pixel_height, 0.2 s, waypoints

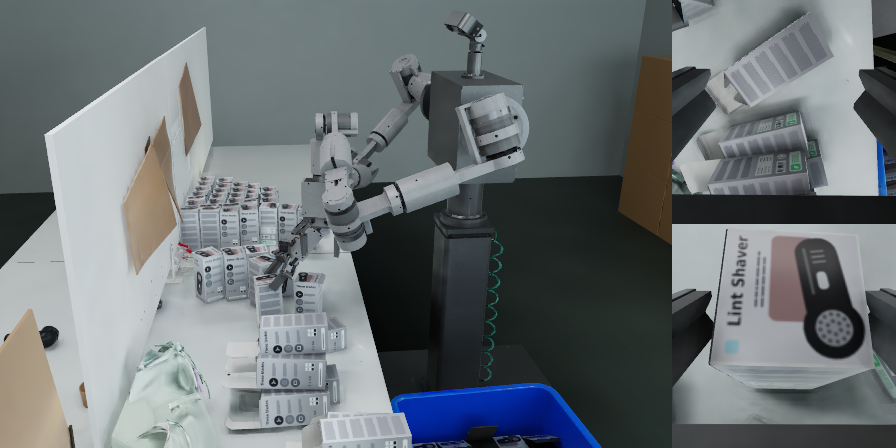R -188 789 1682, -63 76 -16, -25 0 97, 73. L -41 663 1583, 0 100 0, 99 0 -14, 73. Camera 935, 0 34 94, 100 0 0

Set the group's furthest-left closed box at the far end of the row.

R271279156500500500501 L321255271500501500501
